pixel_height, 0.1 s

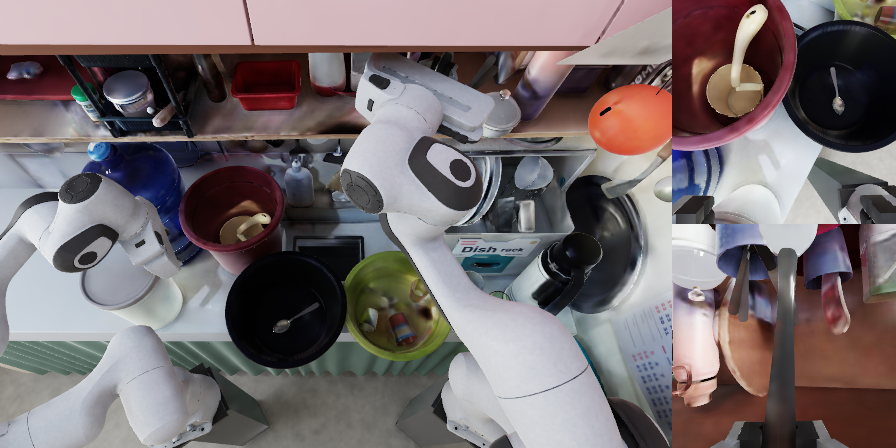R 170 414 535, 49 0 87, -87 -12 48, 16. L -388 827 424, 18 98 10, 50 0 -87, 78. Camera 1233, 0 86 51, 100 0 0

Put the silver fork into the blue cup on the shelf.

R464044840503497478495 L170247406500500500501
